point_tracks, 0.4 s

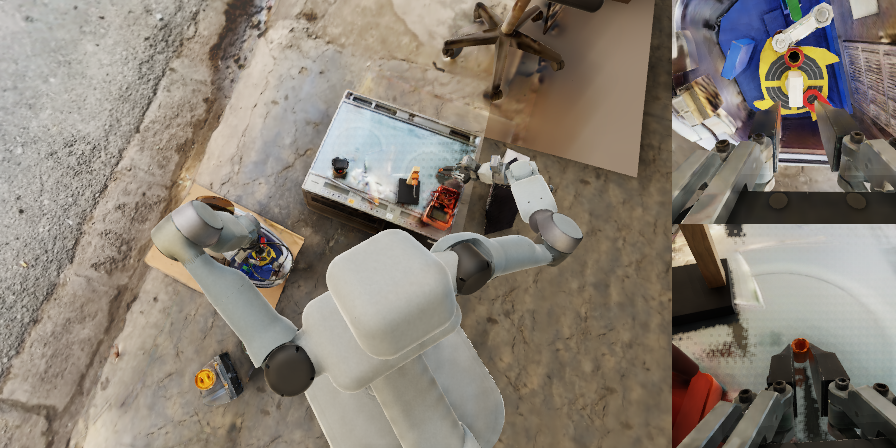R 411 -208 1425, -77 -13 62, 34 -91 24, 12. L -292 100 1387, 0 27 96, -73 -66 18, 25. Camera 1531, 0 -27 -96
0: (471.4, 172.1, 1.350)
1: (439.6, 174.5, 1.421)
2: (441.9, 167.4, 1.429)
10: (252.7, 243.5, 1.272)
11: (255.6, 246.2, 1.391)
12: (263.7, 254.3, 1.383)

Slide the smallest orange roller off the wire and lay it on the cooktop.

0: (470.5, 173.1, 1.359)
1: (439.1, 175.0, 1.431)
2: (441.1, 168.8, 1.438)
10: (252.7, 243.5, 1.272)
11: (255.5, 246.2, 1.391)
12: (263.8, 254.4, 1.383)
